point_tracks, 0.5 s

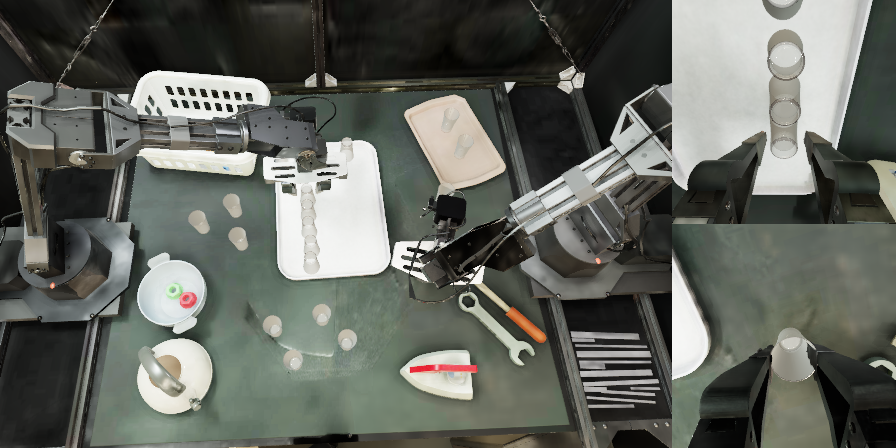R 175 83 842, 6 12 99, 98 20 -8, 32. L -59 -68 901, -2 25 97, -100 7 -4, 45. Camera 842, 0 -41 -91
0: (440.3, 266.0, 0.723)
1: (415.8, 265.2, 0.844)
2: (443.1, 270.8, 0.840)
10: (304.0, 168.1, 0.785)
11: (290.5, 191.3, 0.900)
12: (322.9, 189.1, 0.903)

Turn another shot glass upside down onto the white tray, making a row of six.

0: (448.8, 256.3, 0.705)
1: (416.3, 257.1, 0.823)
2: (440.5, 262.5, 0.825)
10: (294.6, 160.0, 0.743)
11: (287.6, 179.1, 0.864)
12: (321.8, 178.2, 0.859)
